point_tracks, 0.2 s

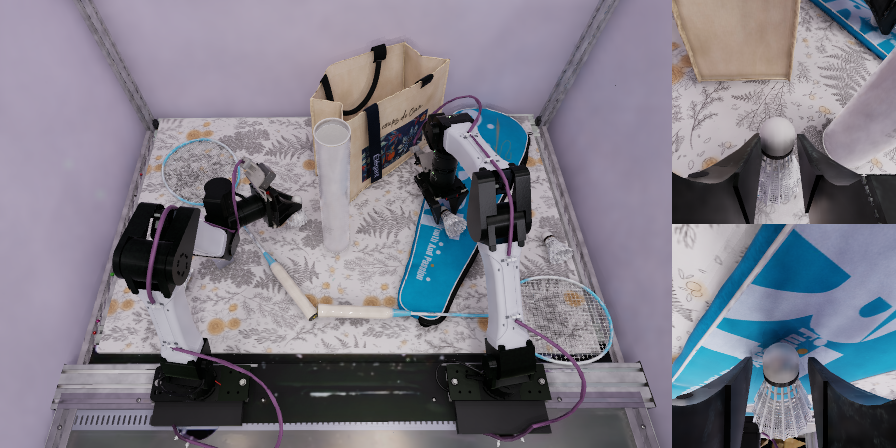R 271 -27 1090, 6 61 79, 94 -30 15, 46. L -100 -54 1043, 82 -41 40, 57 59 -57, 27. Camera 961, -2 -51 -86
0: (450.9, 180.3, 0.995)
1: (432.2, 217.2, 1.084)
2: (455.8, 209.6, 1.095)
10: (249.3, 222.0, 0.995)
11: (299.3, 207.3, 1.029)
12: (289.3, 196.3, 1.056)

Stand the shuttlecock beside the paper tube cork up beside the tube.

0: (451.0, 180.3, 0.995)
1: (432.2, 217.2, 1.084)
2: (455.9, 209.5, 1.095)
10: (252.6, 225.1, 1.005)
11: (300.1, 206.7, 1.037)
12: (296.1, 201.0, 1.046)
